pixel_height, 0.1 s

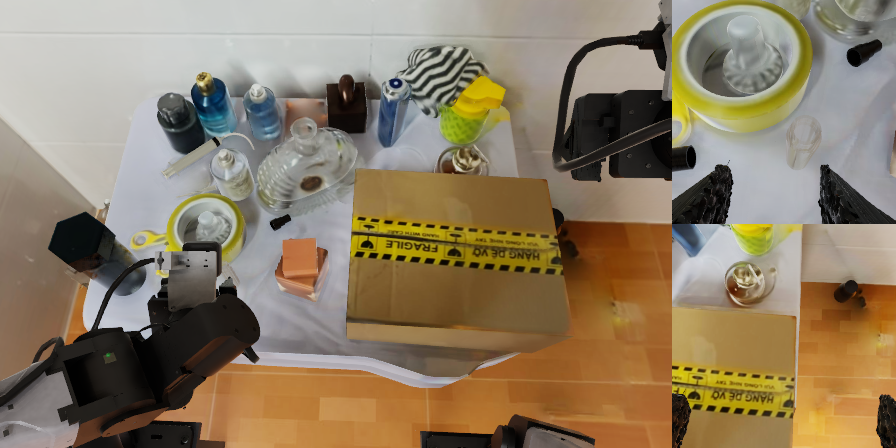R 261 369 254, 1 87 48, 100 0 -2, 94. L -173 608 197, -1 67 75, 100 3 -1, 45. Camera 678, -1 90 43, 100 1 0

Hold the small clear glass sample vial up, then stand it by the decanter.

L224282061498505497499
